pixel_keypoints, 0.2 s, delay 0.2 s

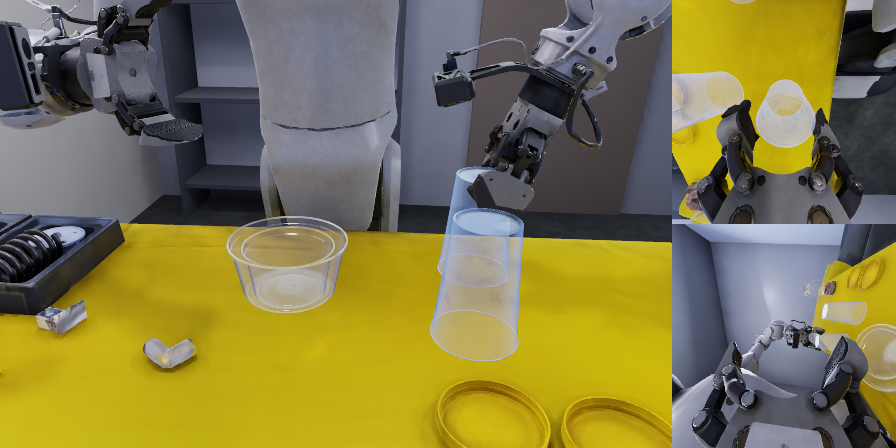R -140 -141 465, 88 10 -47, 7 94 32, 120. L 175 -35 600, -42 81 41, 11 -40 91, 77. Camera 312, 0 -92 -40

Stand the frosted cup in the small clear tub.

R275295515347164515373403518 L704319504643446469649467542
